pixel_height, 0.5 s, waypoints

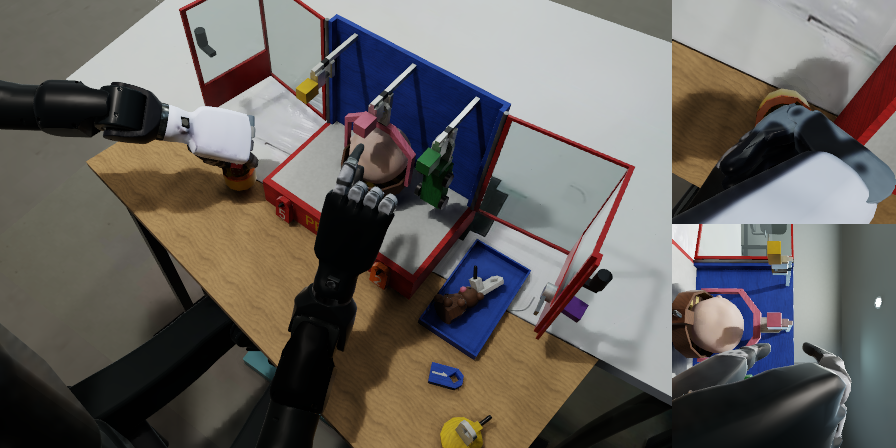R 30 566 459, 16 -2 99, -1 -100 -2, 33, tips -22 104 164, -24 157 181, -27 98 112, -47 103 114, -63 103 107. L -170 770 613, 0 100 -1, 99 0 -11, 19, tips 48 112 157, 49 156 161, 42 111 102, 62 113 95, 78 117 89. Camera 821, 0 84 54, 100 0 0

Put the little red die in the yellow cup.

R359161255500500500505t500501500i500499500l500500500 L237166053500500501515t500498500i500505501
